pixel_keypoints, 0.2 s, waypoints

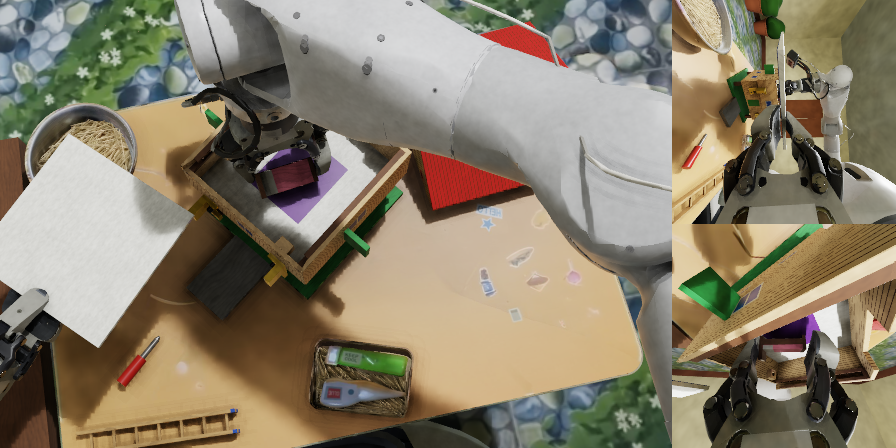R -56 -62 869, 4 38 93, 95 -30 8, 66. L -280 69 789, 55 -81 21, 0 -25 -97, 5. Camera 949, 0 -25 -97

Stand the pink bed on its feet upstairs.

R434324506405430505490390505 L133772500201607503208613497
